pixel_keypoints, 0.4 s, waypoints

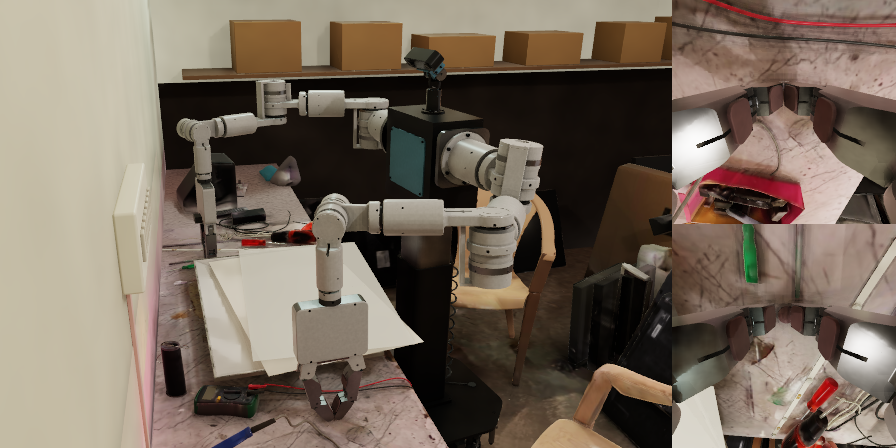R -442 123 2191, 0 94 34, -32 -32 89, 29. L -9 424 1381, 0 94 35, 97 -9 23, 15. Base. Camera 876, 0 -94 -34

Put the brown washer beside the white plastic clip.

R373505501376557499374548503 L496716500505783500487787499 B500500498
